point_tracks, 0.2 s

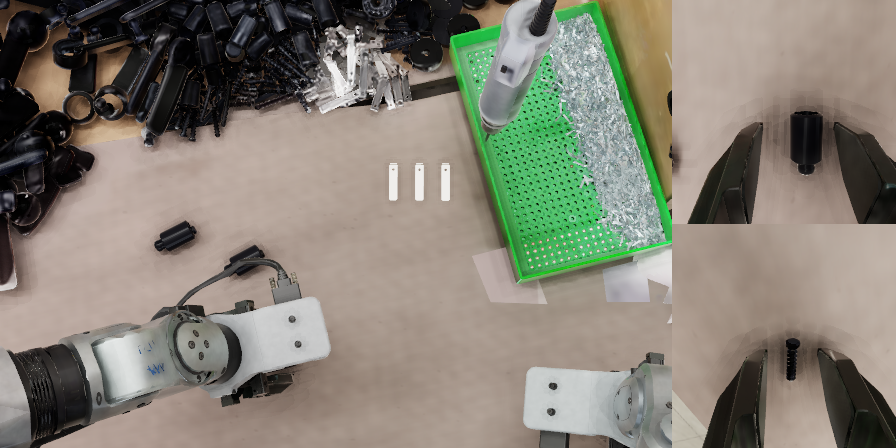R 246 168 809, 6 23 97, 15 -96 22, 27. L -51 117 829, 44 12 89, 22 95 -24, 41. Camera 852, -6 -22 -97
0: (652.3, 409.1, 0.692)
1: (612.6, 441.4, 0.803)
2: (617.1, 387.7, 0.814)
10: (204.9, 353.8, 0.723)
11: (287.1, 386.6, 0.822)
12: (273.0, 320.2, 0.837)

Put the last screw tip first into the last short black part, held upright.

0: (652.4, 409.0, 0.692)
1: (612.8, 440.9, 0.804)
2: (617.2, 388.0, 0.814)
10: (231.4, 349.8, 0.718)
11: (286.5, 390.7, 0.824)
12: (271.7, 323.6, 0.839)
